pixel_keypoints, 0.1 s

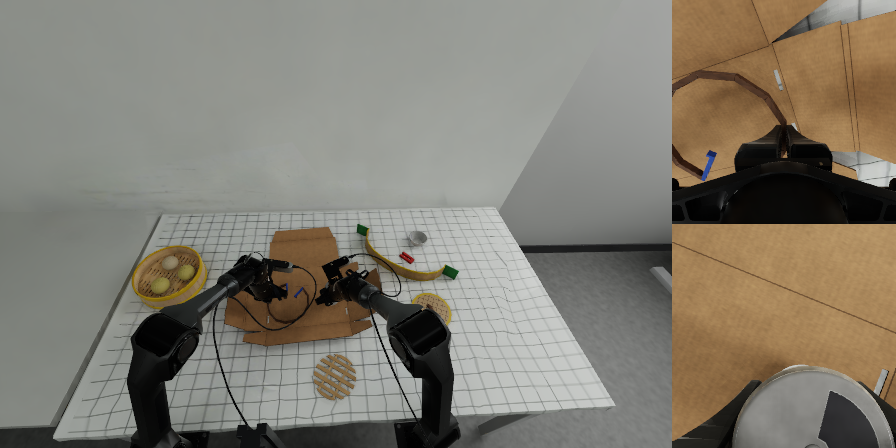R -14 229 973, -25 31 92, 87 -35 35, 44. L -215 239 943, 1 57 82, -98 -14 11, 4. Camera 910, 2 -68 -73

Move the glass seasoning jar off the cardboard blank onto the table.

R506594478489605483502595477 L401601410413618425418621424
